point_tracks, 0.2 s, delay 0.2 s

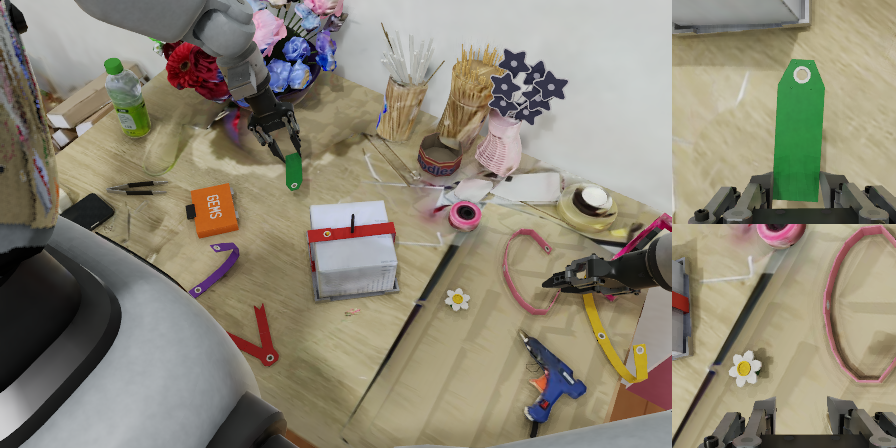R 341 95 798, -39 25 88, 91 23 34, 36. L -90 -136 1042, 32 63 71, -94 31 15, 33. Camera 848, 0 -59 -81
0: (626.0, 272.5, 0.691)
1: (542.9, 282.3, 0.788)
2: (570.7, 289.3, 0.807)
10: (266.8, 109.8, 0.957)
11: (279.3, 160.9, 1.046)
12: (303.8, 152.2, 1.038)

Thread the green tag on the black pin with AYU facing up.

0: (613.5, 268.3, 0.693)
1: (528.7, 274.6, 0.786)
2: (555.4, 284.2, 0.808)
10: (265.7, 107.4, 0.939)
11: (287.3, 158.2, 1.025)
12: (306.4, 149.7, 1.014)
